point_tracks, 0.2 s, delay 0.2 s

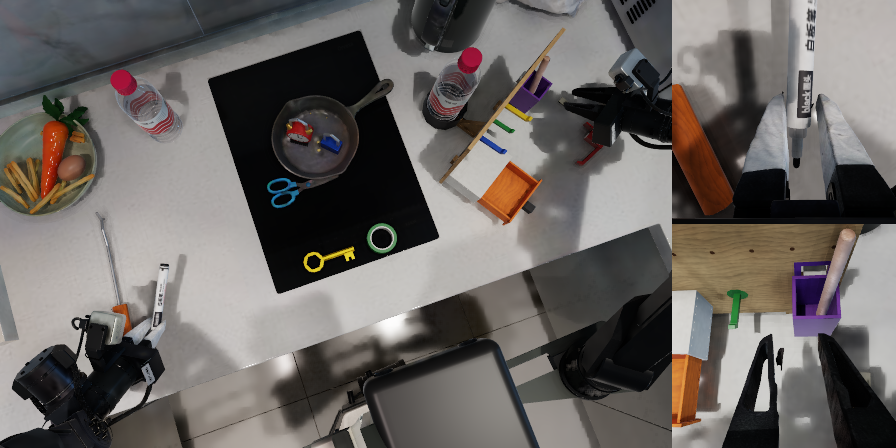R 385 -197 799, -66 -38 65, 62 -76 19, 21. L -300 166 824, 27 -50 82, 96 13 -23, 13. Camera 906, 0 -16 -99
0: (657.6, 118.9, 0.721)
1: (570.0, 109.8, 0.795)
2: (583.4, 91.8, 0.803)
10: (107.3, 380.0, 0.725)
11: (162.9, 326.7, 0.821)
12: (145.2, 323.2, 0.828)

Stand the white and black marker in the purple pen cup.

0: (653.1, 139.1, 0.698)
1: (562.0, 129.4, 0.769)
2: (575.3, 111.4, 0.780)
10: (129.6, 362.5, 0.727)
11: (184.1, 309.3, 0.816)
12: (173.8, 305.9, 0.821)
